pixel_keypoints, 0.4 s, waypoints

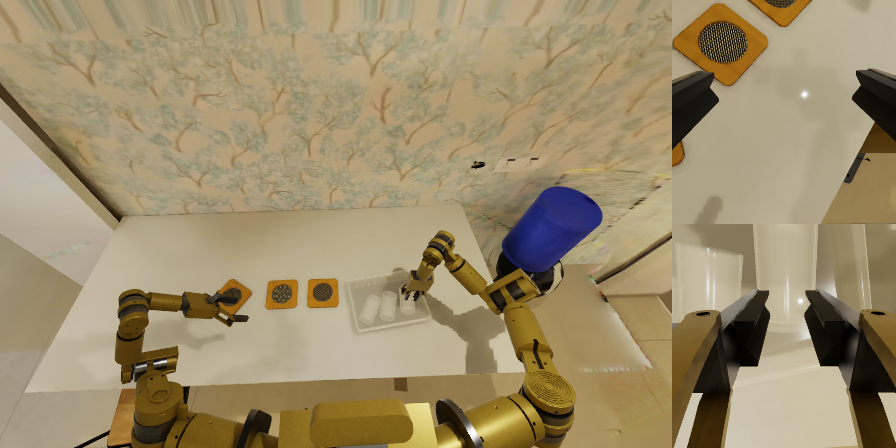R 319 314 1239, 2 56 83, 100 5 -6, 26. L -350 323 1092, 59 30 75, 60 45 -66, 91. Camera 1281, -2 -62 -78

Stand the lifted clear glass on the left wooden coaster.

R580593500571609500579610500 L379624500
